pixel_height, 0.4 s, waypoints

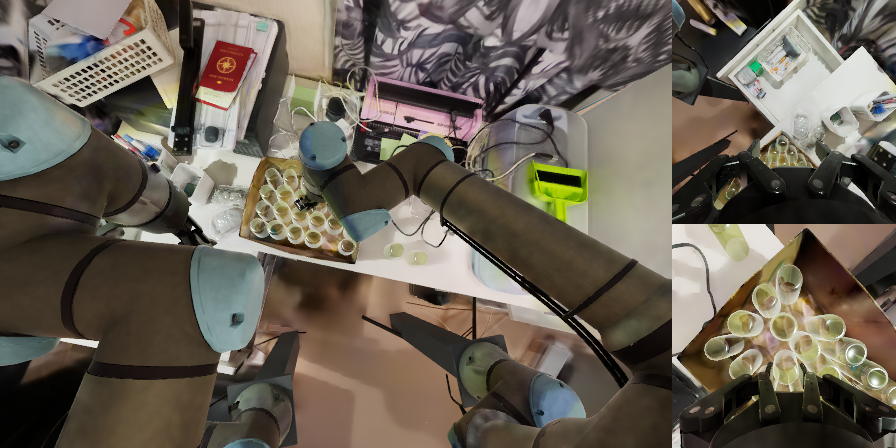R 8 657 199, 0 100 0, -82 0 -57, 43. L -223 480 93, -2 100 -1, -57 0 82, 88. Camera 722, 8 98 20, 100 -8 0

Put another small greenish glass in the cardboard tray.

R320200080500500499511 L199226242500500500500
